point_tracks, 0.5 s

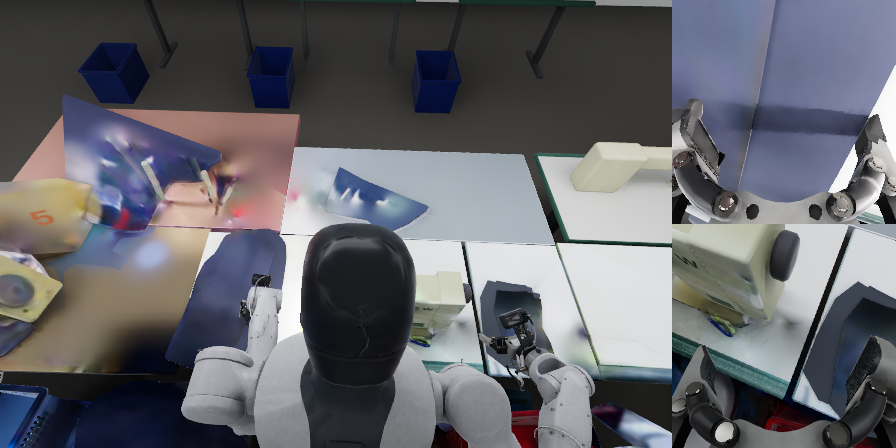R 483 310 1065, -25 -31 92, 95 -28 17, 121. L -287 331 1332, -27 37 89, 96 17 22, 121. Camera 1301, 0 -57 -82
0: (526.8, 353.1, 0.955)
1: (476.4, 335.1, 1.054)
2: (517.1, 319.8, 1.077)
10: (262.2, 307.0, 1.226)
11: (278.0, 314.4, 1.348)
12: (240.2, 310.1, 1.317)

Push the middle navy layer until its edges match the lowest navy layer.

10: (259.6, 305.8, 1.229)
11: (275.7, 313.2, 1.351)
12: (237.9, 309.0, 1.319)
